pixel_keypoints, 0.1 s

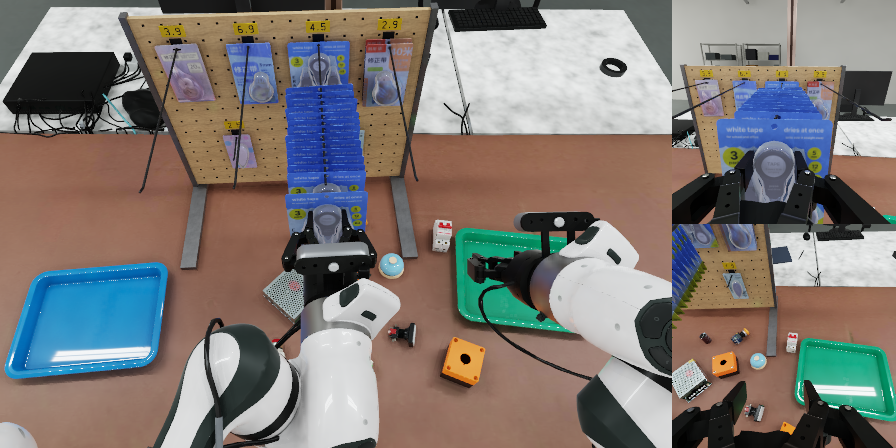R 264 58 709, -4 -12 99, 100 -5 4, 66. L -13 -7 685, -5 -72 69, 100 -4 3, 47. Camera 1010, 0 -55 -84

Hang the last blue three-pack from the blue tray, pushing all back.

R695578500635554500683550500 L496563519501476516485476518
